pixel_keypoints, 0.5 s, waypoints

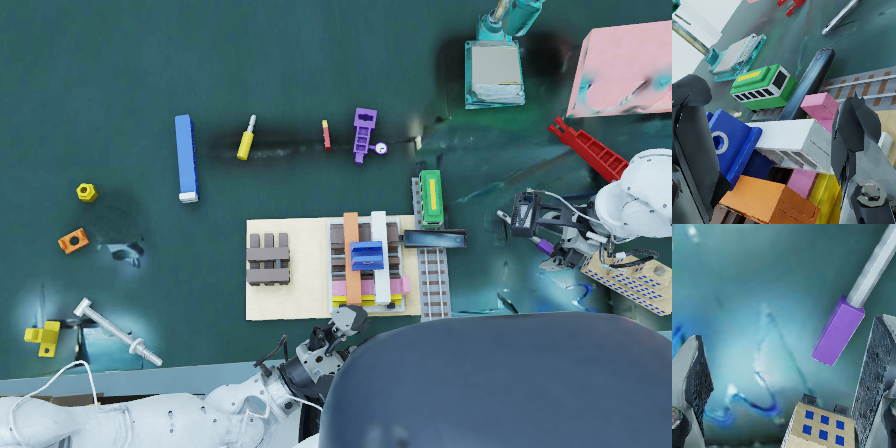R 361 42 996, -28 34 90, 28 -87 41, 66. L 50 161 903, 82 -56 9, 46 75 48, 48. Camera 1050, 0 -26 -97

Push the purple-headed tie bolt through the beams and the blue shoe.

R773520495716571507738507498 L467722501541678502521632499
